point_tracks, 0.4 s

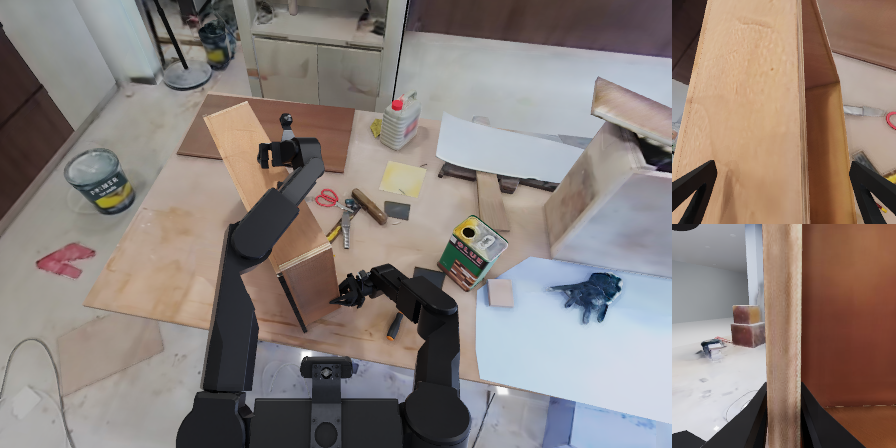R -14 234 1229, -89 22 -41, -42 -75 52, 21. L -175 -190 1124, -56 0 83, 82 -12 56, 98. Camera 1278, 1 -57 -82
0: (364.2, 287.5, 1.277)
1: (334.3, 303.7, 1.218)
2: (328.9, 292.7, 1.239)
10: (295.3, 152.0, 1.025)
11: (293.6, 157.8, 1.157)
12: (256.5, 158.9, 1.092)

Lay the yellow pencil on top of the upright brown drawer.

0: (376.8, 283.5, 1.275)
1: (346.9, 303.0, 1.221)
2: (339.1, 283.9, 1.259)
10: (290.9, 153.8, 1.023)
11: (289.4, 160.0, 1.155)
12: (252.1, 160.4, 1.088)
